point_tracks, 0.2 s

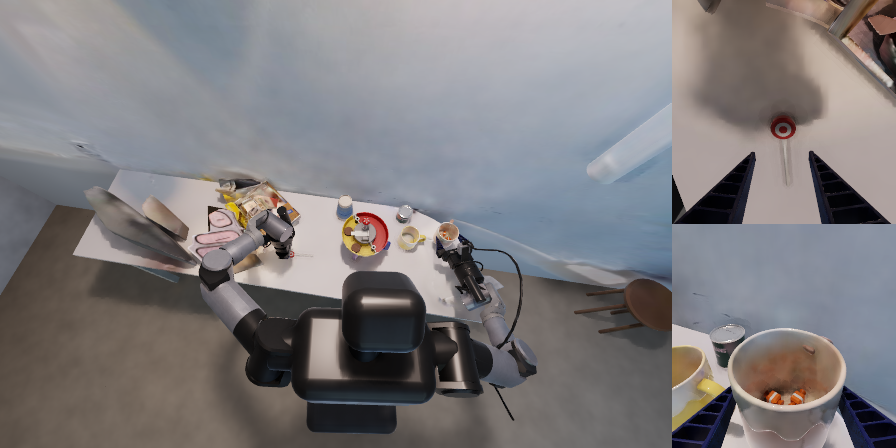R 473 49 1224, -22 -80 55, 97 -24 4, 84. L -207 119 1271, 0 40 91, 12 -91 40, 51. Camera 1270, -1 -40 -92
0: (459.8, 259.9, 1.158)
1: (435.2, 238.3, 1.222)
2: (458.3, 232.4, 1.226)
10: (284.9, 241.4, 1.161)
11: (290.8, 243.3, 1.285)
12: (287.9, 258.4, 1.257)

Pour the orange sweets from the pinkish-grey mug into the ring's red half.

0: (454.6, 256.2, 1.122)
1: (433.2, 233.9, 1.189)
2: (447.9, 228.4, 1.183)
10: (284.9, 241.4, 1.161)
11: (290.9, 243.2, 1.285)
12: (287.9, 258.6, 1.256)
